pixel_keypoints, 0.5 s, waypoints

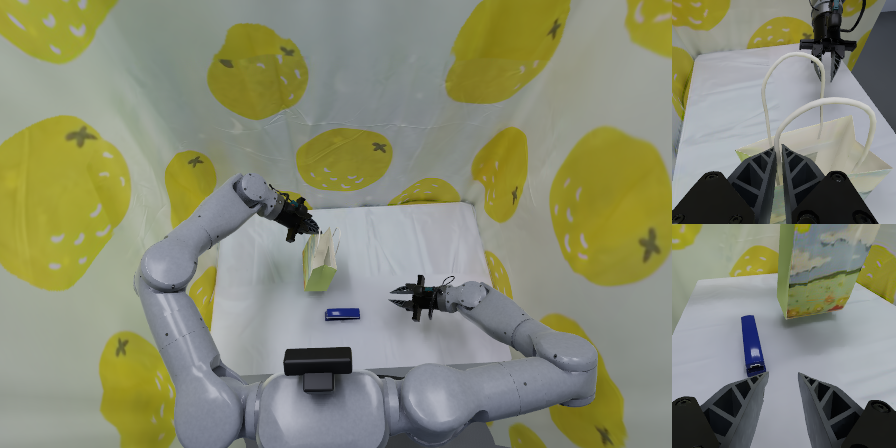R 178 229 1132, -84 6 54, 24 -86 46, 22. L -54 26 1084, 74 42 52, -17 87 -47, 3. Camera 1239, -2 -47 -88

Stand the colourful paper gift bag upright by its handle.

R597611497559619496561597499 L457496533491519519493513515
